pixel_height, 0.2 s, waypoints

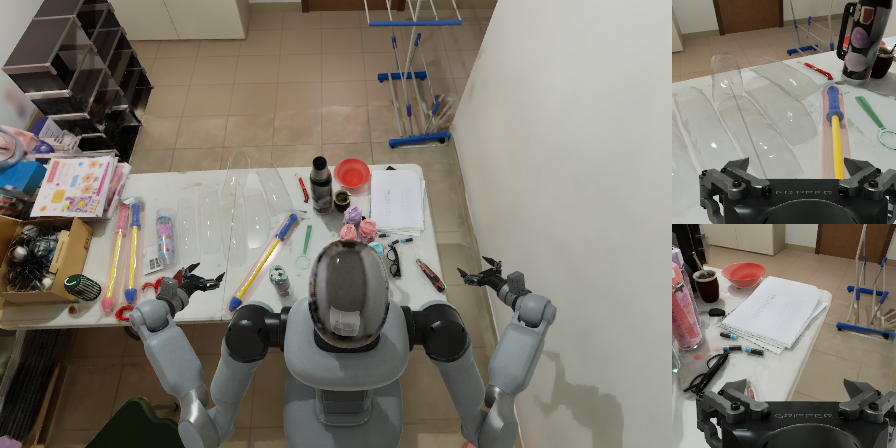R 463 1204 500, -33 57 76, 91 -2 41, 102. L -457 1213 488, 29 58 76, 93 0 -36, 102. Camera 1410, -1 88 48, 100 1 0

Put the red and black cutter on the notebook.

R468263197495499501495
